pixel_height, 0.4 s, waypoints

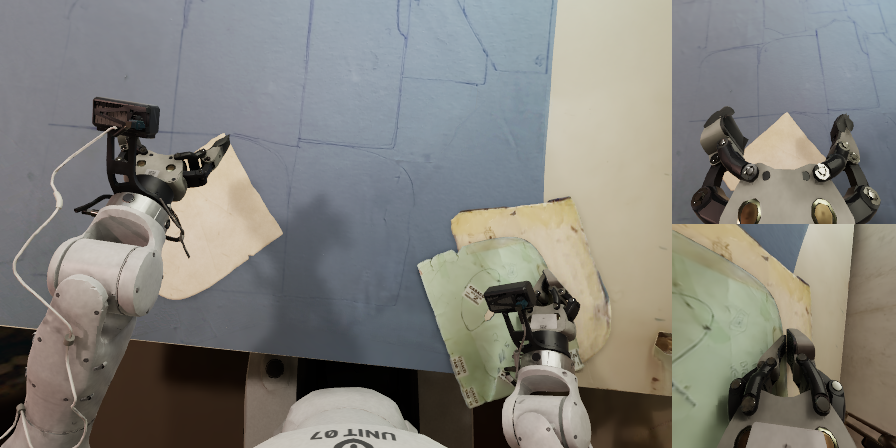R 322 847 -56, 22 51 83, 73 -65 20, 0. L -249 684 157, 12 59 80, 99 0 -14, 120. Camera 865, -4 100 4, 100 4 0

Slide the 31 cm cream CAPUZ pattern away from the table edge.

R538243053487505530500
